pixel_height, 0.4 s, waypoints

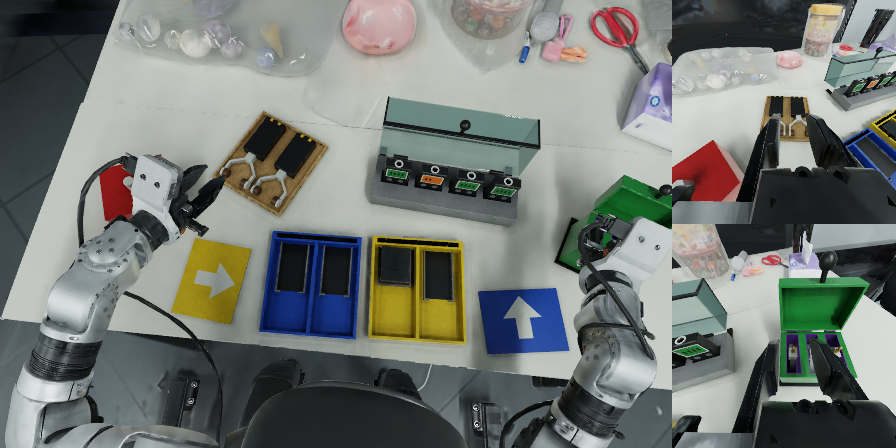R 386 588 204, 43 44 79, 88 0 -48, 31. L -173 544 271, 48 35 81, 86 -1 -50, 27. Camera 692, 0 94 35, 100 0 0

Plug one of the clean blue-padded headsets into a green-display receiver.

R610234102499500500501 L210176148500500500501
